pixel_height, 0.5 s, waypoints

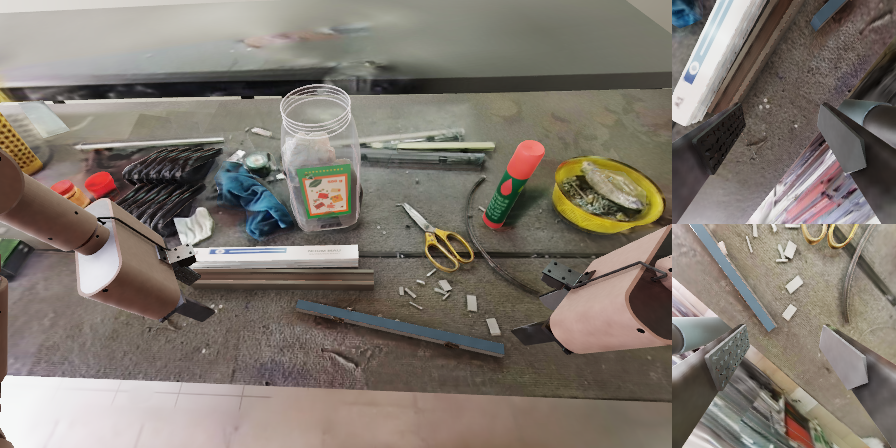R 271 455 154, -18 98 13, 76 5 65, 71. L -252 459 203, 23 97 5, 55 -8 -83, 71. Camera 573, -4 80 59, 100 5 0

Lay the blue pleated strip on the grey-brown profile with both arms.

R508326100509457508494 L275296098508559488494
